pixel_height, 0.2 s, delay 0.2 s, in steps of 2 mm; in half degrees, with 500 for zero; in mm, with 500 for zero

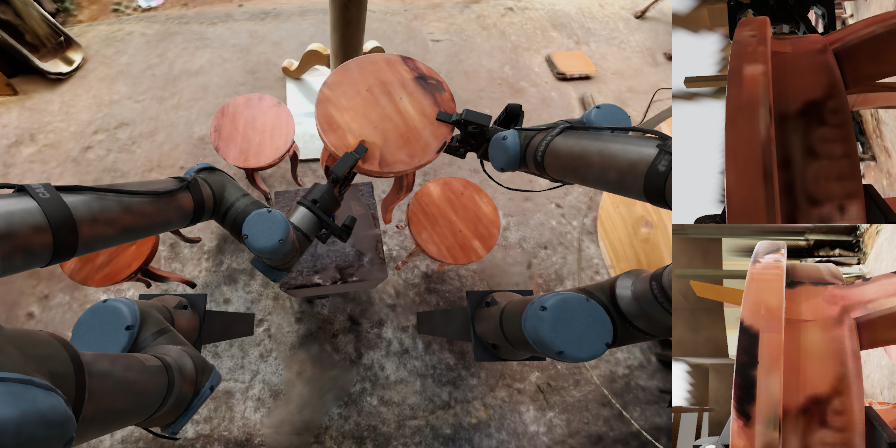R 224 610 418, -93 2 36, 3 100 2, 74. L 57 613 342, 62 2 79, -4 100 1, 74. Camera 1428, 0 96 29, 100 0 0

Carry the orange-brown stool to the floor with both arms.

R436117409500503500460 L363144408500504500460
